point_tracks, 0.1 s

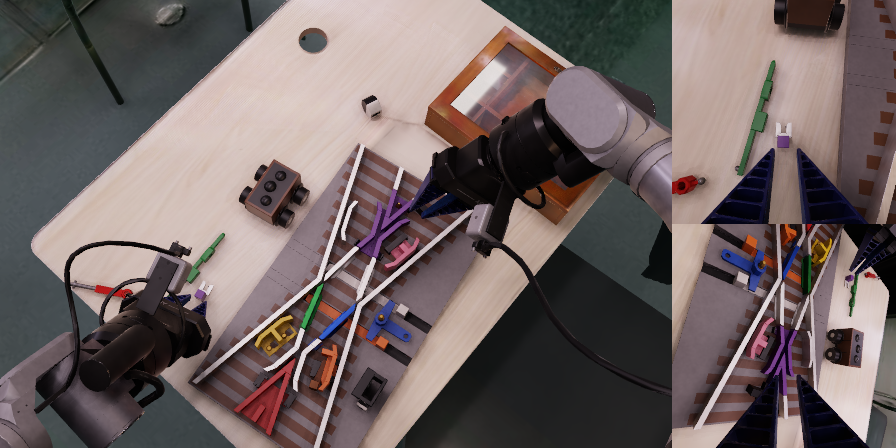R 116 -18 983, -60 45 66, -79 -43 -43, 20. L -200 110 1018, 26 -27 93, 91 38 -15, 23. Camera 1024, 0 -34 -94
0: (485.8, 166.5, 0.904)
1: (431.6, 217.0, 0.992)
2: (409.8, 204.2, 0.974)
10: (153.1, 336.9, 0.907)
11: (208.7, 307.8, 1.015)
12: (181.6, 295.6, 1.022)

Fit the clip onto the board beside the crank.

0: (485.8, 166.6, 0.904)
1: (431.7, 217.0, 0.992)
2: (409.9, 204.2, 0.974)
10: (152.4, 334.4, 0.915)
11: (208.2, 306.3, 1.023)
12: (181.6, 294.1, 1.030)
